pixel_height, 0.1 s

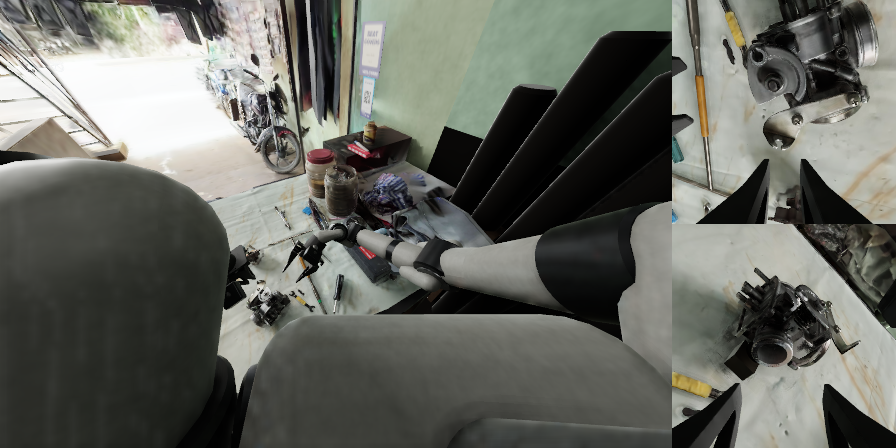R -131 516 289, -62 47 -63, -76 -54 35, 48. L -236 477 254, 28 95 12, -80 31 -51, 18. Base. Camera 616, 0 72 70, 100 -1 0

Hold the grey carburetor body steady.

R290279088500499499501 L250284125502499498499
